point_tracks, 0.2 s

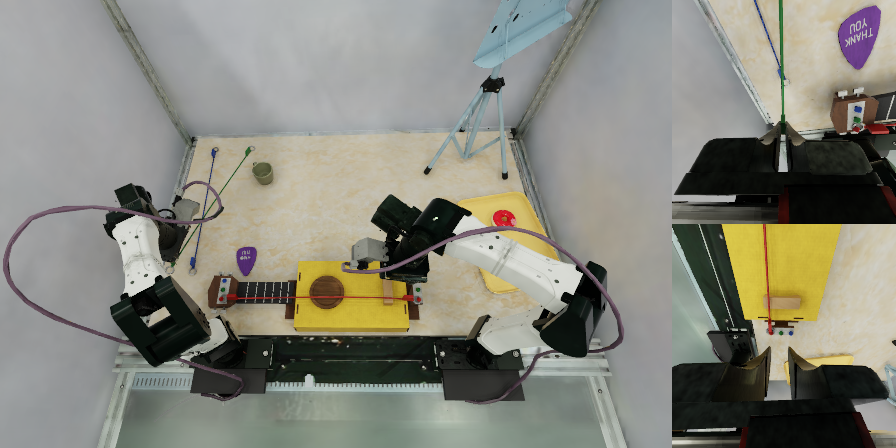R 166 118 821, -16 49 86, 1 -87 50, 25. L -413 86 913, -2 24 97, 94 34 -6, 6. Camera 960, -4 -50 -87
0: (428.3, 253.7, 0.718)
1: (409.0, 285.0, 0.810)
2: (407.3, 266.5, 0.832)
10: (151.5, 249.4, 0.796)
11: (178.7, 259.5, 0.912)
12: (169.3, 255.8, 0.913)

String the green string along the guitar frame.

0: (428.3, 253.7, 0.718)
1: (409.0, 285.1, 0.810)
2: (407.3, 266.3, 0.833)
10: (158.6, 251.2, 0.785)
11: (189.5, 261.7, 0.898)
12: (183.7, 257.4, 0.903)
